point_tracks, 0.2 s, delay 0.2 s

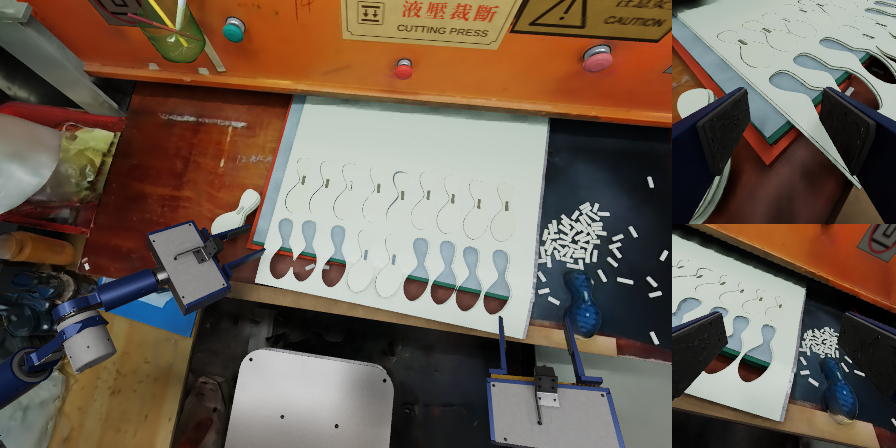R 321 168 558, 16 -81 56, 92 -8 -38, 86. L -175 36 706, 72 -31 62, 55 79 -25, 52. Camera 776, -6 -26 -96
0: (546.5, 409.5, 0.491)
1: (497.3, 326.1, 0.578)
2: (571.6, 328.6, 0.538)
10: (193.9, 263.6, 0.631)
11: (259.6, 256.0, 0.697)
12: (242.3, 227.7, 0.715)

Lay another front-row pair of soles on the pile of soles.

0: (546.6, 409.5, 0.491)
1: (497.4, 326.1, 0.578)
2: (571.7, 328.6, 0.538)
10: (257.5, 296.9, 0.606)
11: (316.3, 275.9, 0.676)
12: (292.1, 250.8, 0.693)
